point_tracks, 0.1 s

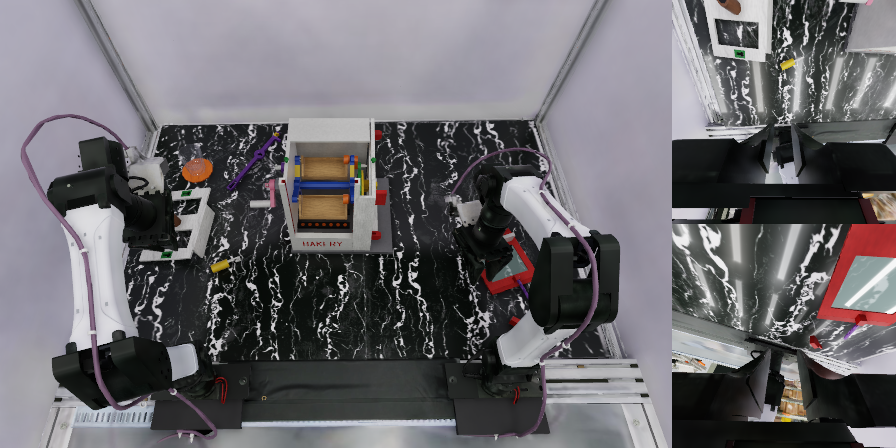R 312 111 929, -8 67 74, 94 -21 28, 38. L -323 36 818, 11 17 98, 99 -8 -9, 26. Camera 959, -1 -52 -86
0: (500.3, 239.7, 0.840)
1: (469.0, 278.3, 0.921)
2: (491.4, 272.0, 0.937)
10: (129.9, 233.2, 0.701)
11: (177.8, 241.9, 0.816)
12: (154.7, 243.7, 0.820)

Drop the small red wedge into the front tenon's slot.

0: (514.1, 249.5, 0.826)
1: (491.2, 290.4, 0.908)
2: (510.6, 277.2, 0.925)
10: (129.8, 233.3, 0.701)
11: (177.6, 241.9, 0.816)
12: (154.7, 243.7, 0.821)
